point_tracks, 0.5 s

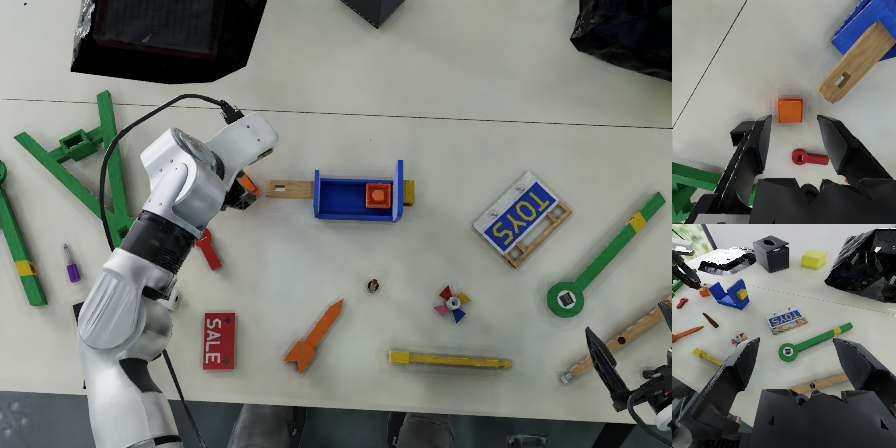R 319 110 691, -29 -74 61, 95 -30 8, 82. L -123 -52 818, 22 8 97, 61 77 -20, 48. Camera 834, 0 -24 -97
0: (698.0, 427.1, 0.618)
1: (585.2, 339.5, 0.687)
2: (670.3, 309.9, 0.695)
10: (201.2, 168.7, 0.702)
11: (256.0, 204.0, 0.812)
12: (225.8, 164.2, 0.825)

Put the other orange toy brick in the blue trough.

0: (698.0, 427.1, 0.618)
1: (585.2, 339.5, 0.687)
2: (670.2, 309.9, 0.695)
10: (205.1, 172.6, 0.724)
11: (257.1, 206.6, 0.834)
12: (226.6, 167.2, 0.848)
